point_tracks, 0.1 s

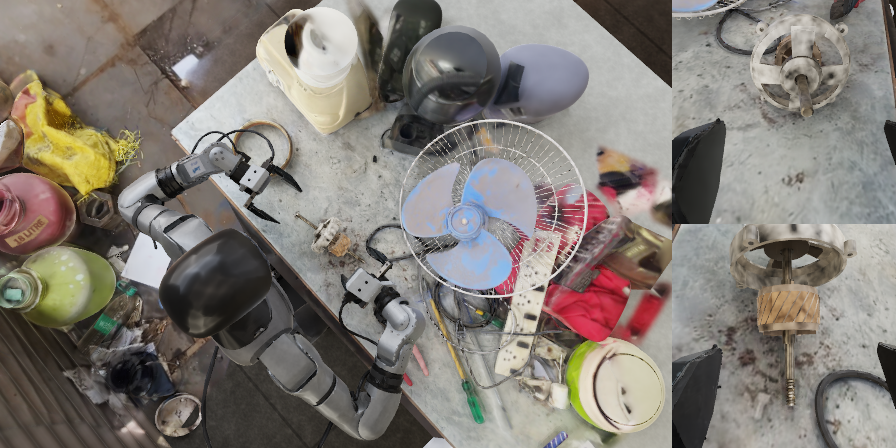R 45 86 853, -50 -56 66, 63 -76 -17, 80. L -108 -42 865, 79 56 24, -55 83 -13, 80. Camera 938, -1 -14 -99
0: (389.3, 302.1, 0.774)
1: (342.3, 280.7, 0.862)
2: (371.5, 246.5, 0.845)
10: (240.4, 172.4, 0.836)
11: (274.0, 223.6, 0.859)
12: (299.6, 186.3, 0.872)

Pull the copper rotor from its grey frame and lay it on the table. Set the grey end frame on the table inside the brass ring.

0: (388.9, 301.6, 0.772)
1: (341.7, 280.1, 0.860)
2: (370.6, 245.6, 0.841)
10: (240.7, 172.9, 0.835)
11: (273.9, 224.4, 0.858)
12: (299.8, 187.2, 0.870)
